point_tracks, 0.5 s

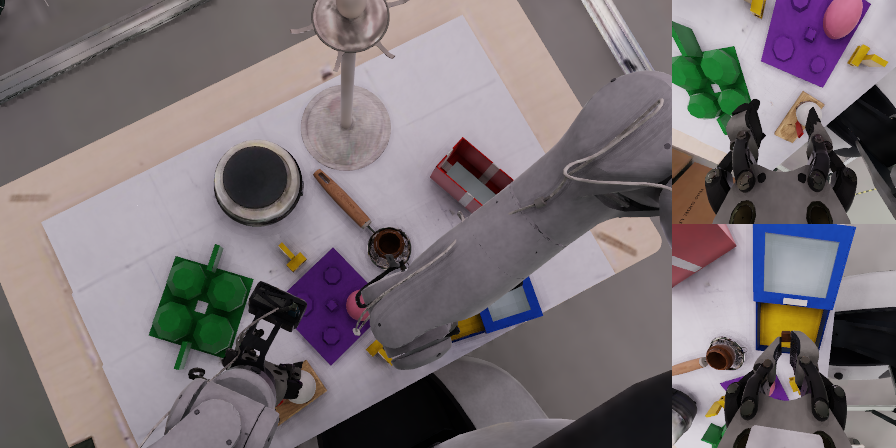R 166 115 965, 35 3 94, 40 90 -17, 11. L -87 189 913, 12 -10 99, 92 39 -7, 59. Camera 1024, 0 -18 -98
0: (429.8, 309.1, 0.852)
1: (442.8, 291.7, 0.967)
2: (451.7, 310.9, 0.962)
10: (253.5, 387.8, 0.795)
11: (300.1, 369.8, 0.910)
12: (249.1, 346.9, 0.916)

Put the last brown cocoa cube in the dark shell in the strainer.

0: (404.5, 271.8, 0.836)
1: (410.9, 258.5, 0.954)
2: (421.9, 272.8, 0.950)
10: (253.4, 387.9, 0.795)
11: (300.3, 369.9, 0.910)
12: (248.8, 346.8, 0.916)
